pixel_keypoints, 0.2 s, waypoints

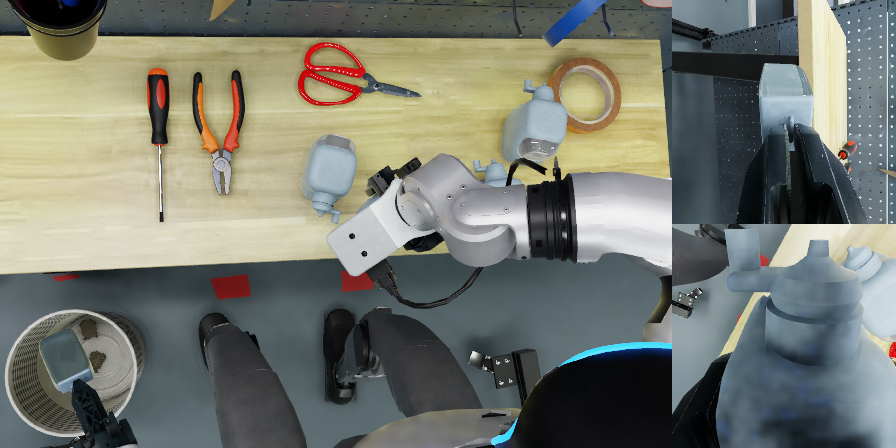R 61 -10 750, -18 10 98, -58 -82 -2, 60. L -295 190 792, -53 -74 40, 15 -55 -82, 3. Camera 876, 18 -10 -98

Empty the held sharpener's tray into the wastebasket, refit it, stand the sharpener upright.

R589465500566508499546464500 L287876498243748502247756498
